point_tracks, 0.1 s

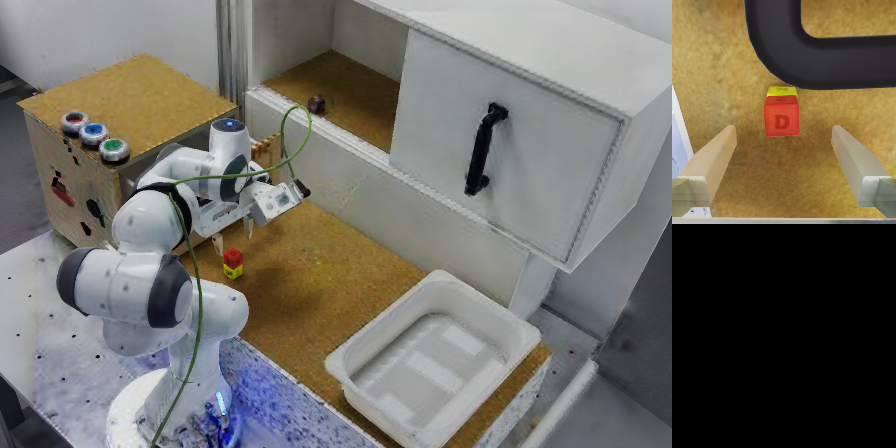R -243 44 1756, -6 75 65, 69 -44 58, 80. Camera 1287, 7 -76 -65
0: (232.2, 203.5, 1.678)
1: (217.3, 252.2, 1.727)
2: (249.4, 233.1, 1.785)

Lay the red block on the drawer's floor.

0: (232.1, 209.8, 1.690)
1: (217.1, 258.2, 1.739)
2: (249.0, 239.1, 1.797)
